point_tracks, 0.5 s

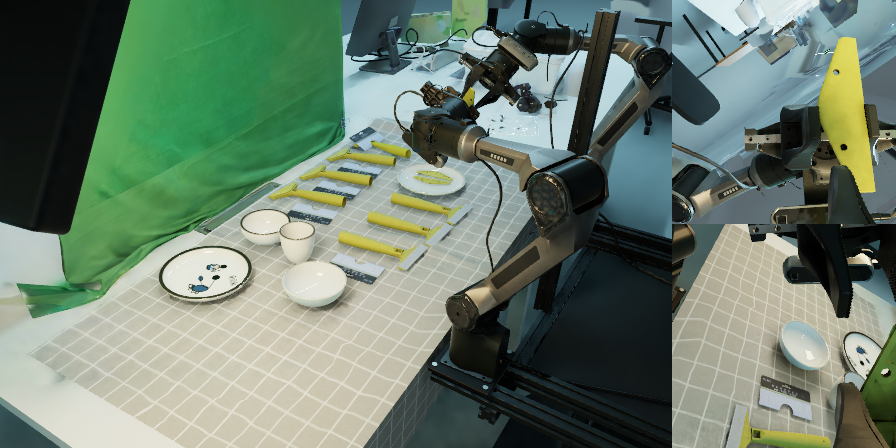R 271 -250 1211, -62 68 -39, -76 -65 8, 28. L 239 -228 1152, 41 -37 83, -72 -70 4, 28. Camera 746, 0 -86 -52
0: (502.1, 64.8, 1.258)
1: (480.7, 106.7, 1.209)
2: (462.1, 91.6, 1.213)
10: (445.4, 118.6, 1.052)
11: (452.5, 95.7, 1.153)
12: (470.7, 113.0, 1.151)

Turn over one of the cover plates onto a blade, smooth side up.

0: (507.5, 58.2, 1.247)
1: (484.6, 96.8, 1.193)
2: (469.2, 82.7, 1.195)
10: (446.7, 117.8, 1.049)
11: (454.3, 94.2, 1.149)
12: (472.3, 111.2, 1.147)
